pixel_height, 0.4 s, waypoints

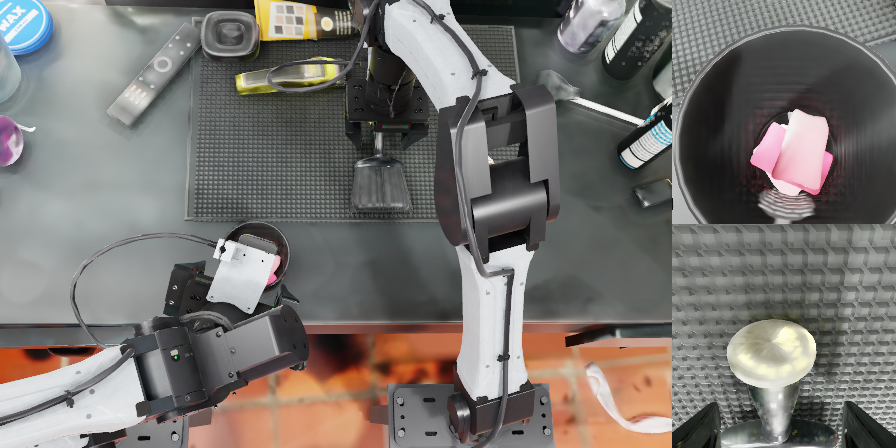R 113 826 358, 2 97 -24, 100 -1 1, 60. L -67 783 150, 11 75 65, 96 9 -26, 97. Camera 858, 6 96 28, 100 -6 0

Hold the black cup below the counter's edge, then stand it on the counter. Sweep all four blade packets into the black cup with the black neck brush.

R384113100506500501501 L237302136504496489501
